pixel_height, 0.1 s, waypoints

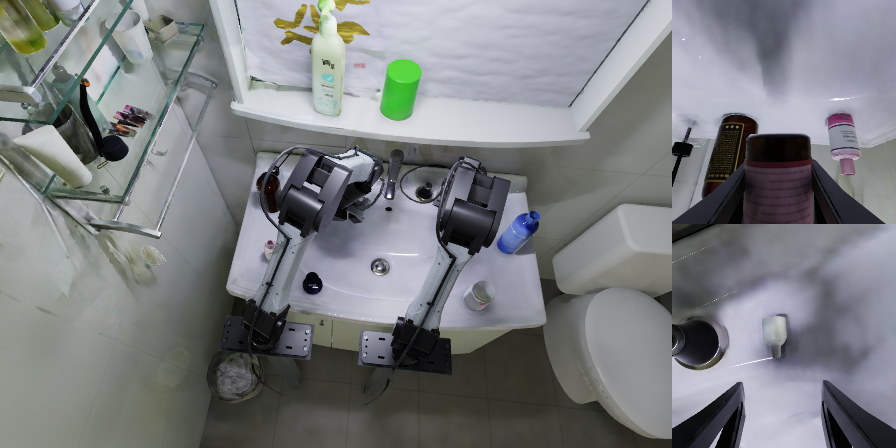R 361 951 589, 25 87 43, 87 0 -50, 52. L -32 915 537, -57 82 7, -4 6 -100, 38. Camera 1031, 1 88 48, 100 -2 0

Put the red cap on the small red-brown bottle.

R451201075504497497501 L314196097514536516480
